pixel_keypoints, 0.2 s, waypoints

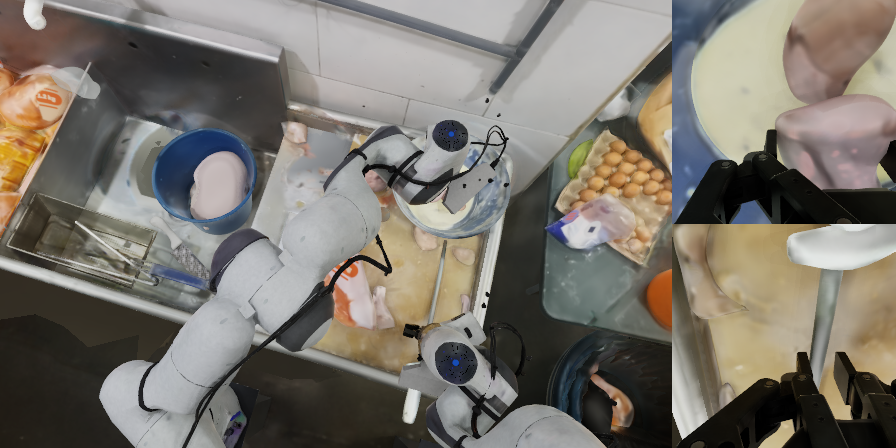R 218 256 1167, 6 7 100, -96 -27 8, 23. L 252 -99 1270, 11 20 97, -73 68 -5, 72. Camera 1518, 0 -30 -95

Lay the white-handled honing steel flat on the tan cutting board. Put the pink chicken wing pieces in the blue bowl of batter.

R598673502605667500578656502 L602419499583461499612419499
